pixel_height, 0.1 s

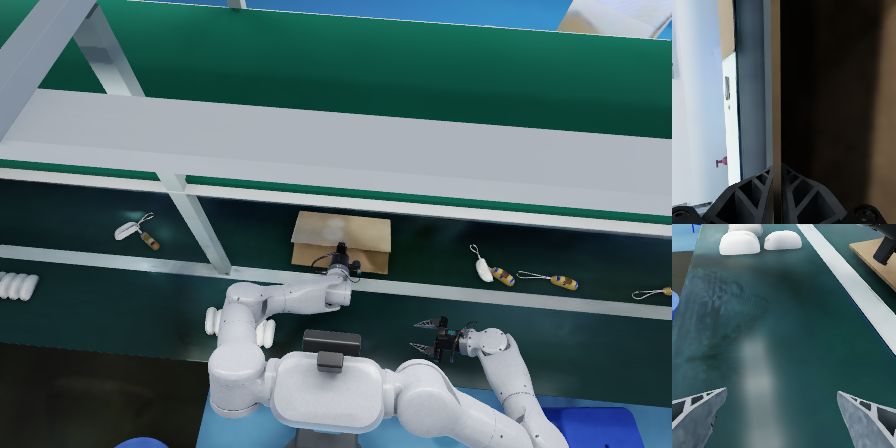R 287 1270 309, -81 52 26, 31 0 95, 59. L 48 1297 659, 10 37 92, -3 93 -36, 3. Camera 1395, 2 87 50, 100 -2 0

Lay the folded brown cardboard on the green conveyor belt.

R415335125500500500501 L341242089500498500497
